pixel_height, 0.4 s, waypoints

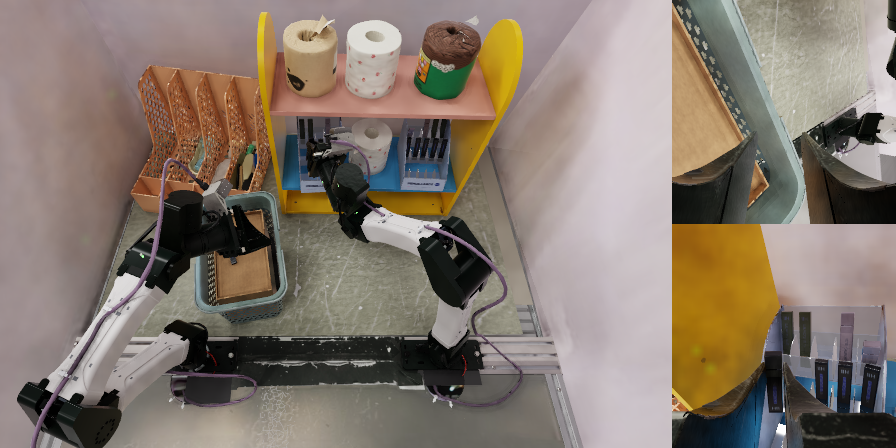R -37 672 625, -36 -18 91, 90 18 40, 13. L -145 716 378, 64 52 57, 72 -66 -22, 35. Camera 951, 3 86 51, 100 -3 0

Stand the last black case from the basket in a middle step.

R312143276502501499487 L241243231476475526501
